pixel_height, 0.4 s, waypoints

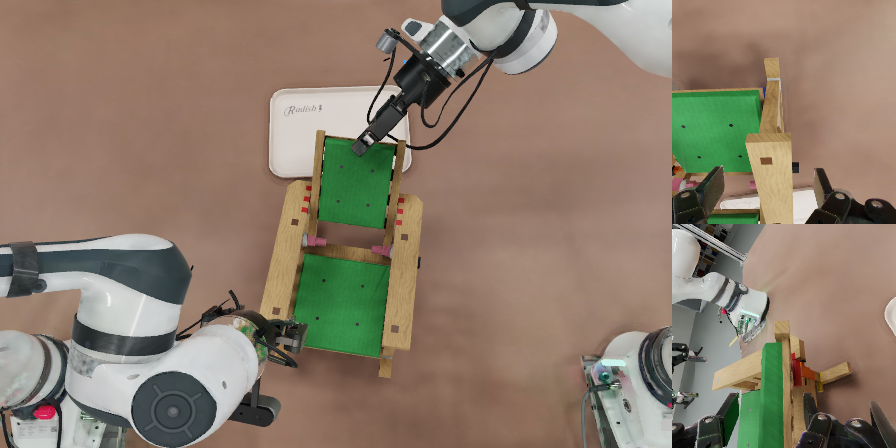R 24 782 429, -67 53 -52, 10 76 64, 55. L -126 798 149, 8 91 40, -98 0 19, 73. Camera 1034, -2 94 35, 100 2 0

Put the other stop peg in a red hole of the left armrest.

R386125276501499501501 L266316236500500500501
